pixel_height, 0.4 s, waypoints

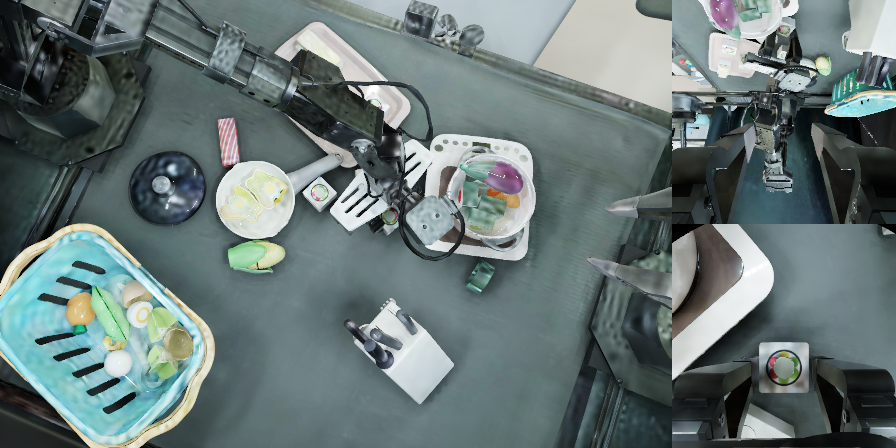R 69 735 143, 22 93 -28, -76 -2 -65, 36. L 247 470 72, -77 57 30, -36 1 -93, 46. Camera 757, -1 98 18, 100 1 0

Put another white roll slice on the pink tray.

R391194087498498496464 L598237274496501496501
